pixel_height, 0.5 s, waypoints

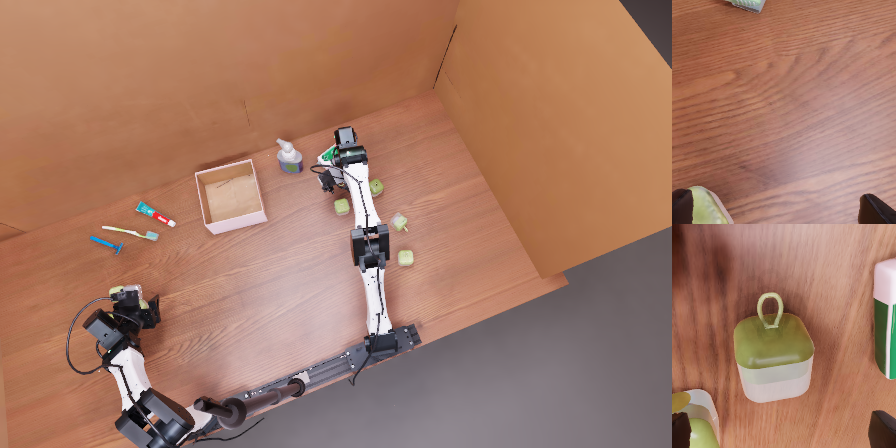R 40 1328 580, 0 97 23, -49 -20 85, 70. L -548 1303 178, -3 70 72, 100 -1 6, 65. Camera 1429, 0 95 30, 100 0 0

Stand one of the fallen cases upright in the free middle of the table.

R348176094499498498499 L143297138504504501501
